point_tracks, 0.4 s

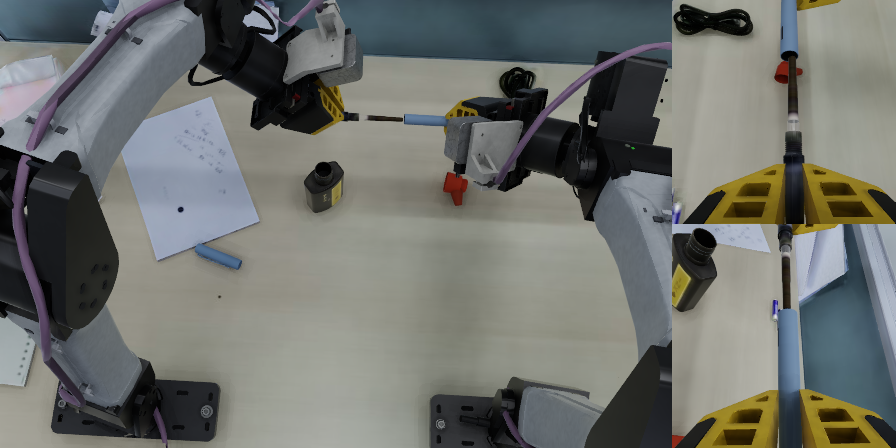R 137 -115 684, -74 -31 60, 5 -91 -41, 10. L -3 -128 682, 73 33 60, -4 90 -44, 8. Camera 796, 0 -29 -96
0: (556.7, 147.9, 0.612)
1: (454.2, 136.4, 0.690)
2: (457.6, 110.5, 0.677)
10: (247.4, 60.0, 0.610)
11: (332.7, 122.3, 0.676)
12: (333.8, 102.1, 0.688)

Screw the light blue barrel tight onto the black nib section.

0: (546.9, 146.8, 0.609)
1: (446.4, 130.7, 0.686)
2: (448.6, 113.5, 0.678)
10: (247.2, 60.1, 0.610)
11: (332.6, 119.3, 0.678)
12: (333.4, 104.9, 0.687)
